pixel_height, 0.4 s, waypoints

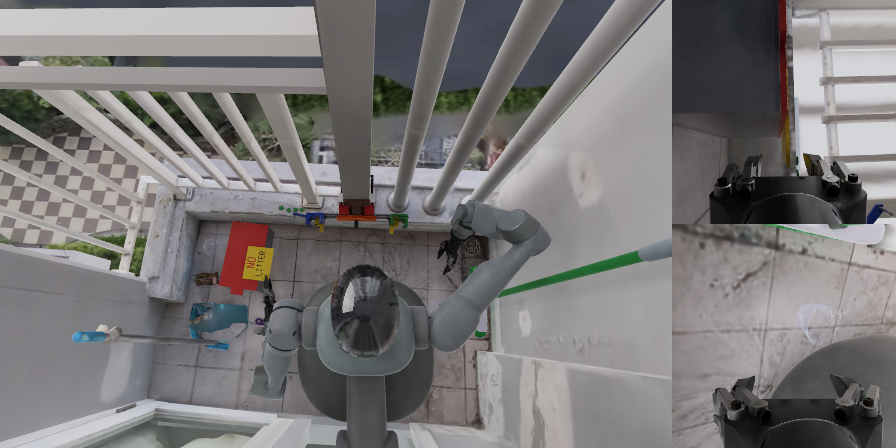R 333 1628 263, -27 81 -52, 11 -51 -85, 84. L -419 1706 227, -13 -1 99, 0 -100 -1, 46. Camera 1834, -6 96 27, 100 7 0

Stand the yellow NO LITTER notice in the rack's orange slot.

R441266206500500500500 L267265131500499500499
